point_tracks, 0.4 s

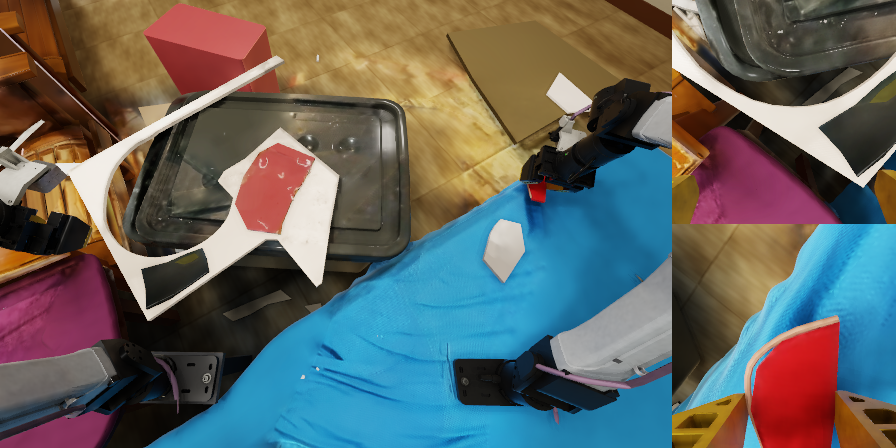R 458 -95 622, 5 22 97, 95 29 -11, 43. L -467 9 465, 8 17 98, 97 22 -11, 90. Camera 574, 0 -40 -91
0: (582.5, 158.0, 0.505)
1: (524.3, 178.3, 0.625)
2: (553.3, 185.9, 0.618)
10: (-41.5, 214.6, 0.347)
11: (87.7, 236.5, 0.459)
12: (32.2, 222.2, 0.472)

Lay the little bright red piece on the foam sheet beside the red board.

0: (554.6, 150.7, 0.491)
1: (506.4, 172.6, 0.611)
2: (525.2, 176.6, 0.607)
10: (-41.7, 214.6, 0.347)
11: (87.5, 236.6, 0.459)
12: (31.9, 222.3, 0.471)
